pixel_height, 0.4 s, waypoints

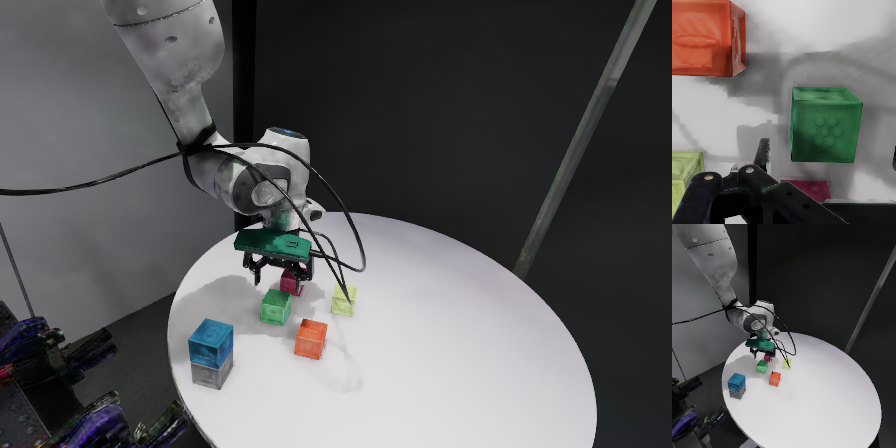R -66 492 603, 0 100 -1, -99 0 15, 88. Camera 573, 6 46 88, 99 -13 0

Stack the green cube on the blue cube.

R276303040500500500501
